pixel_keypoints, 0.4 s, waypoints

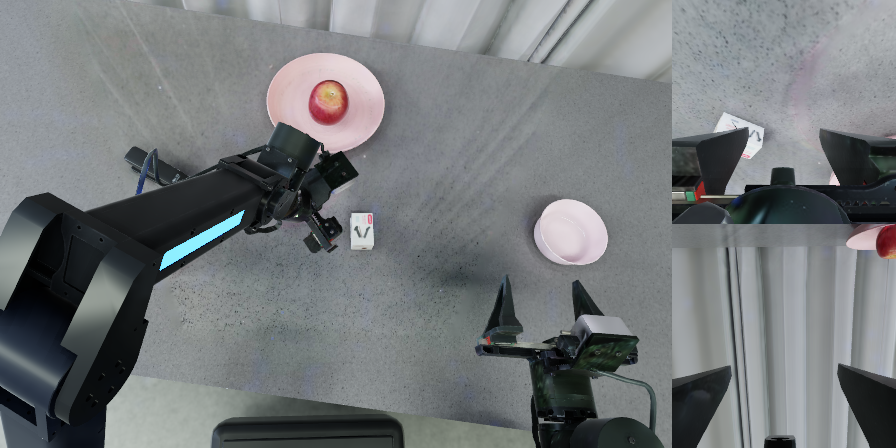R 247 77 503, 6 -88 46, -99 -10 -6, 85. L -33 -21 706, 31 9 95, -56 -79 25, 69. Camera 715, 6 -33 -94

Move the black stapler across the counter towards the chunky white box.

R723755500 L421458488420445488466482506
